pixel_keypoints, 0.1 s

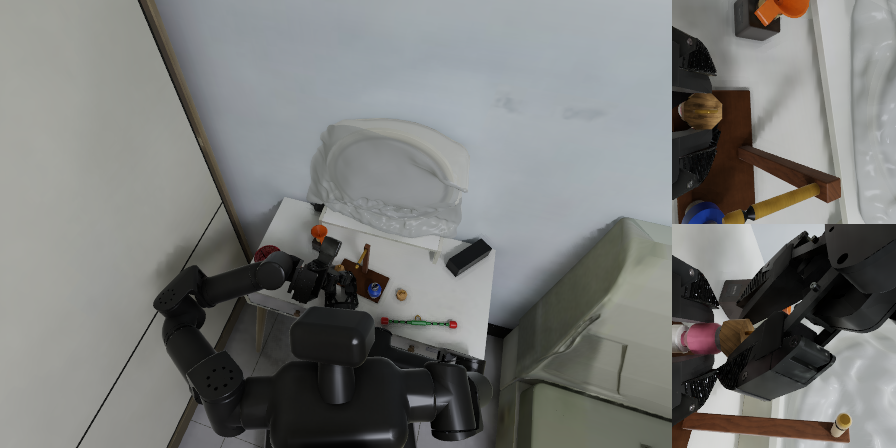R 12 165 1263, -5 -79 61, 100 -6 1, 27. L 11 146 1230, 35 -3 94, 86 41 -31, 31. Camera 1175, -2 -57 -82

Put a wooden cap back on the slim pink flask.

R506625500500576500507574500 L489578504506572508500568500
